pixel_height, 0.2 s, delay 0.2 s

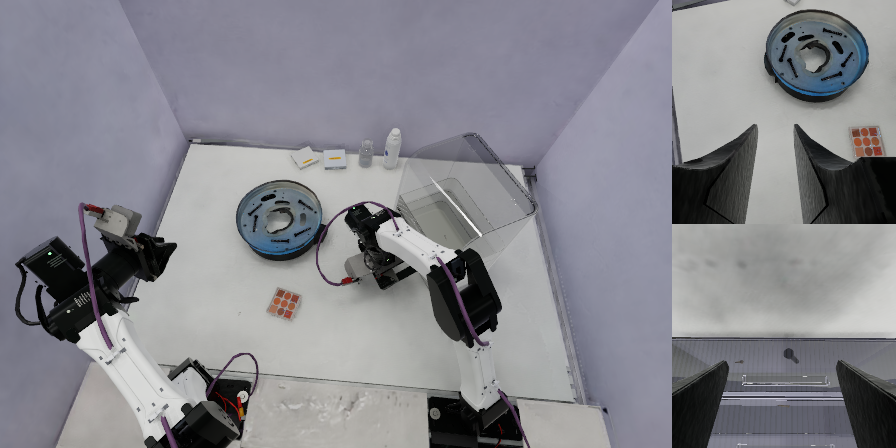R 185 897 436, 32 94 13, -40 1 92, 86. L -338 655 352, 37 30 88, 93 -2 -38, 28. Camera 943, 1 86 52, 100 -1 0

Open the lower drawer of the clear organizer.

R408255051502499500499 L165243287500500500501
